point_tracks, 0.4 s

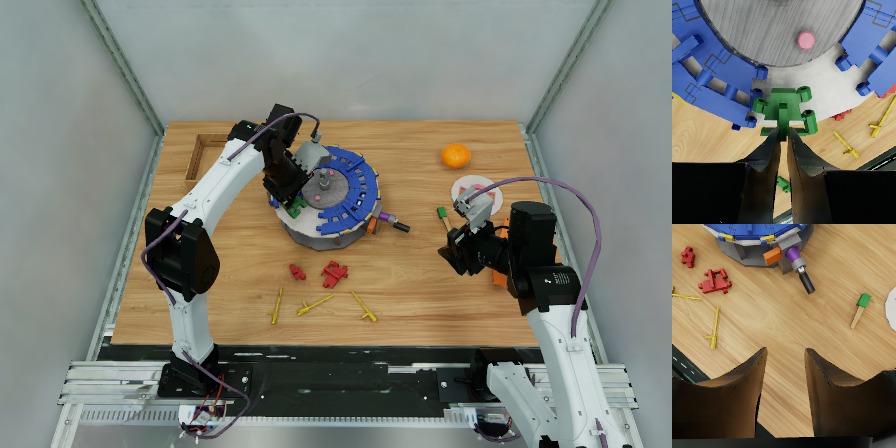R 228 46 808, -53 -27 80, 76 -57 32, 36. L -112 -53 948, 27 32 91, 62 66 -42, 6. Camera 941, -2 -50 -86
0: (500.5, 268.3, 0.712)
1: (439.7, 254.9, 0.799)
2: (458.3, 238.8, 0.817)
10: (266.9, 180.6, 0.839)
11: (291.7, 205.3, 0.943)
12: (285.3, 198.2, 0.954)

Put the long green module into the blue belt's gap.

0: (500.5, 268.3, 0.712)
1: (439.7, 255.0, 0.799)
2: (458.4, 238.7, 0.817)
10: (268.4, 177.9, 0.837)
11: (293.3, 200.4, 0.943)
12: (288.4, 195.0, 0.951)
